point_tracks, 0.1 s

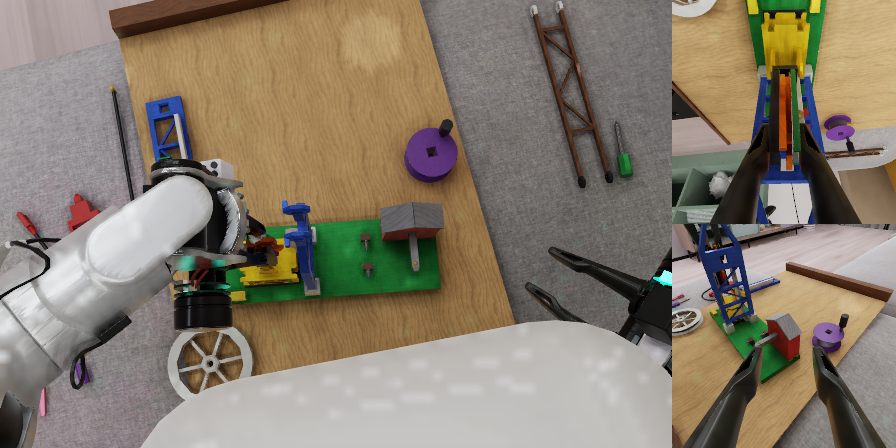R 188 44 632, -79 -50 36, 58 -80 16, 33. L -67 20 636, 34 17 93, -7 -98 20, 17. Camera 781, 0 -20 -98
0: (680.0, 351.5, 0.589)
1: (533.2, 298.8, 0.628)
2: (565.1, 250.4, 0.637)
10: (188.5, 223.4, 0.525)
11: (259.5, 225.7, 0.640)
12: (261.4, 266.9, 0.632)

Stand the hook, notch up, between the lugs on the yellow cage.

0: (679.7, 351.7, 0.590)
1: (533.1, 298.8, 0.628)
2: (564.8, 250.7, 0.637)
10: (189.5, 223.0, 0.526)
11: (259.8, 234.3, 0.640)
12: (260.9, 256.5, 0.636)
